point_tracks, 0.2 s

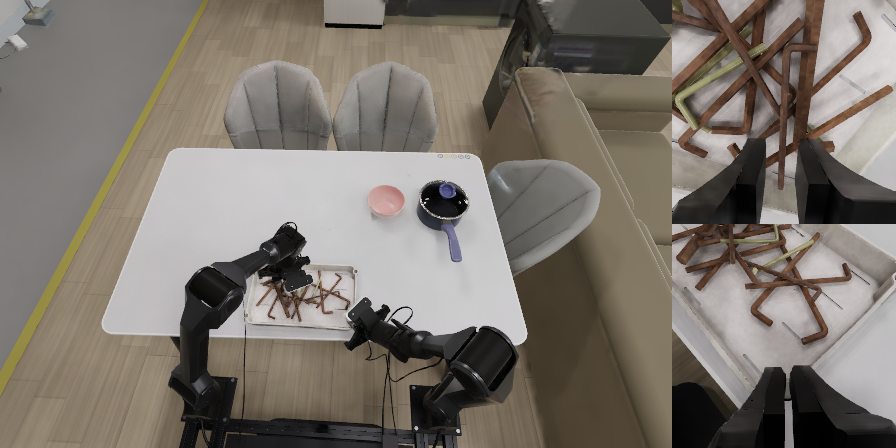R 51 272 1012, -48 0 88, 72 -58 39, 2. L -164 164 1087, -23 55 80, -88 23 -42, 19. Camera 1045, 0 -56 -83
0: (378.8, 331.8, 0.907)
1: (351.3, 323.1, 1.008)
2: (356.7, 317.8, 1.017)
10: (286.6, 259.4, 0.991)
11: (275.7, 280.1, 1.079)
12: (287.8, 276.3, 1.095)

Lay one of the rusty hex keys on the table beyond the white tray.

0: (378.8, 331.8, 0.907)
1: (351.1, 323.1, 1.008)
2: (356.7, 317.6, 1.017)
10: (286.8, 260.3, 0.999)
11: (275.4, 281.5, 1.084)
12: (287.6, 277.8, 1.101)
